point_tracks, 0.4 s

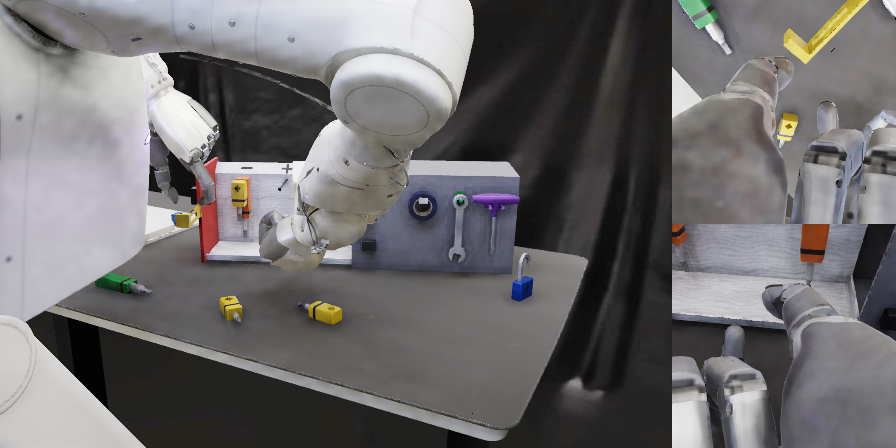R -66 12 1032, -16 -29 94, 68 -72 -11, 28, tips -44 -81 196, -41 -116 195, -23 -77 97, -3 -80 91, 15 -86 82. L -236 -41 1014, -1 86 51, 98 11 -18, 36, tips -45 76 198, -43 120 198, -20 77 100, 0 78 93, 19 82 85. Camera 397, 0 -96 -29
0: (303.5, 256.9, 0.919)
1: (285.5, 242.2, 1.035)
2: (305.4, 221.1, 1.029)
3: (-0.044, -0.081, 0.196)
4: (-0.041, -0.116, 0.195)
5: (-0.023, -0.077, 0.097)
6: (-0.003, -0.080, 0.091)
7: (0.015, -0.086, 0.082)
10: (180.2, 127.9, 0.953)
11: (205.4, 200.1, 1.009)
12: (172.6, 196.3, 1.019)
13: (-0.045, 0.076, 0.198)
14: (-0.043, 0.120, 0.198)
15: (-0.020, 0.077, 0.100)
16: (0.000, 0.078, 0.093)
17: (0.019, 0.082, 0.085)

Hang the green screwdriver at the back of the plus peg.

0: (303.5, 256.9, 0.919)
1: (285.7, 242.0, 1.034)
2: (305.1, 221.4, 1.029)
5: (-0.023, -0.077, 0.098)
7: (0.015, -0.087, 0.082)
10: (154.3, 151.2, 0.984)
11: (182.9, 225.7, 0.997)
12: (145.0, 229.6, 0.995)
13: (-0.045, 0.077, 0.198)
